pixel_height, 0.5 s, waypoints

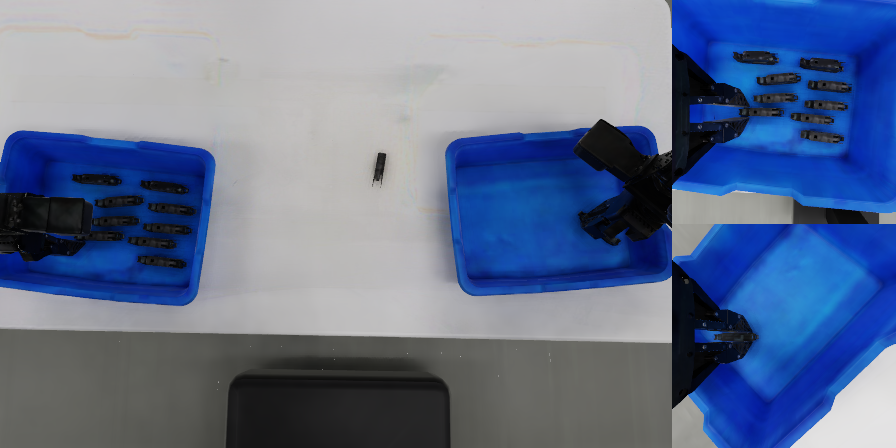R 413 834 125, 0 100 -1, 68 1 74, 13. L -413 832 103, 9 100 0, -1 0 -100, 18. Camera 851, 0 99 14, 100 0 0

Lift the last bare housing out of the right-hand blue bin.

R594218050500509500487 L069235034500500500499
